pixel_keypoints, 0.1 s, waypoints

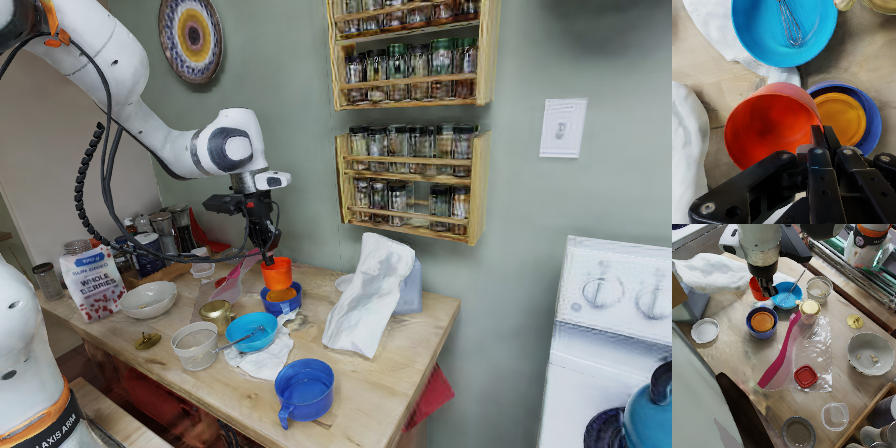R -161 86 876, 15 95 26, -66 -10 75, 4. Camera 546, -8 -93 -37

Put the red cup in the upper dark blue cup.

R422492429435569437432566432
